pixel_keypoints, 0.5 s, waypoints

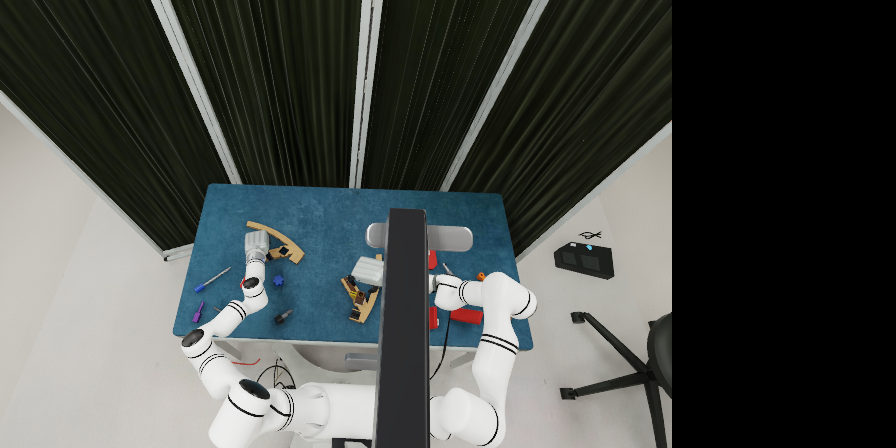R 85 209 1192, -12 68 72, -90 -38 22, 43, tips -10 70 133, -8 134 140, -15 90 84, -33 89 79, -52 94 76. L -241 95 1330, 25 40 88, -26 -85 46, 56, tips -7 56 137, -6 131 145, 5 84 86, 23 85 82, 42 91 79. Camera 1268, 1 -48 -88

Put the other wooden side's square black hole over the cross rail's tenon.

R532562500536602499516588501t500500500i500500500 L425528528437529528442561525t500501500i500499500m500500500r500500500
